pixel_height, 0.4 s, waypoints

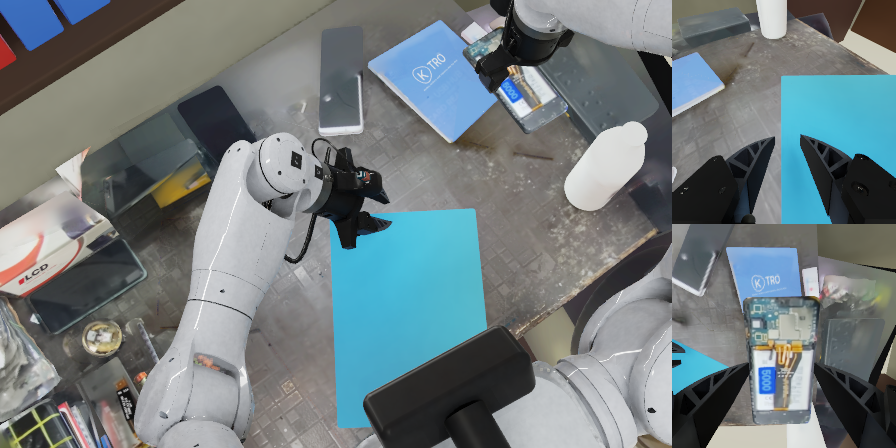R 261 1093 552, -2 100 -1, 83 2 55, 74. L 72 1211 386, 64 77 3, 5 0 -100, 41. Camera 1249, 0 96 29, 100 0 0

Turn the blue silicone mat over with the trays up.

R530058163501502498489 L398210028500500500499
